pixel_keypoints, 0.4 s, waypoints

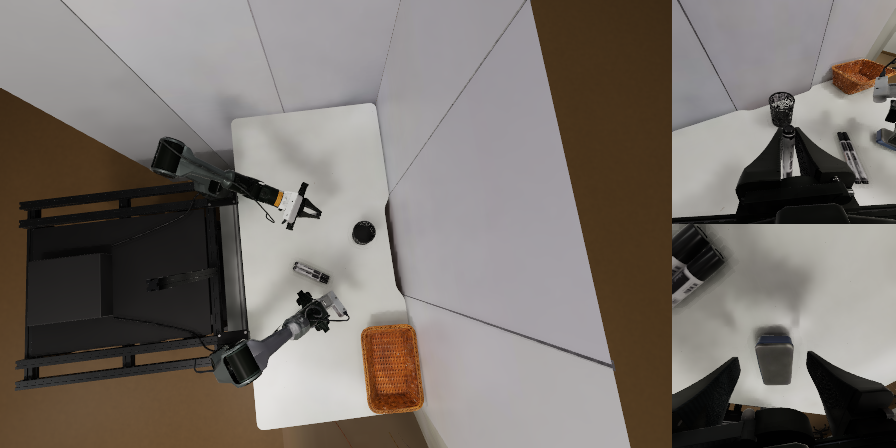R -86 314 1226, -14 24 96, 60 79 -11, 82. L -65 -34 1141, 86 34 37, -31 94 -13, 16. Camera 1320, 0 -14 -99

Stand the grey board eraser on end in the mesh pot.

R480628533468609530486647529 L482470476515499447517491445
